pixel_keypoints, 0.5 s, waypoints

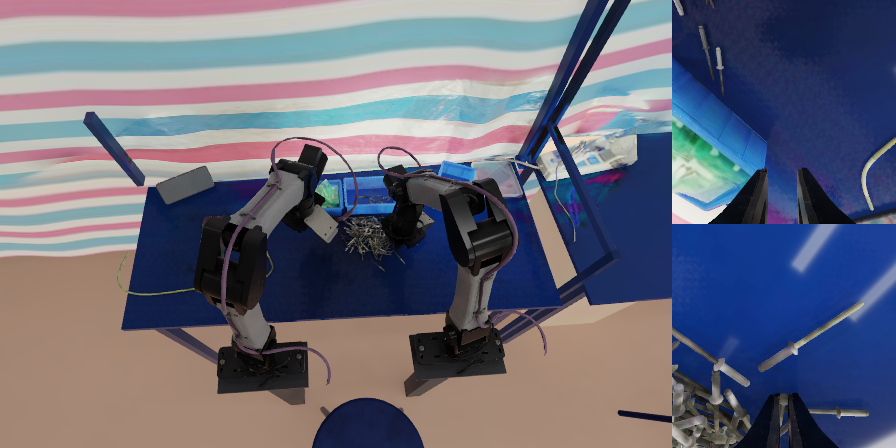R 163 61 1055, -7 61 79, 63 64 -44, 4. L -82 -9 995, -4 34 94, -57 76 -29, 14. Camera 973, -2 -48 -88

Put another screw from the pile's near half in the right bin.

R575483485562522486566528489 L466467499463505498473485500
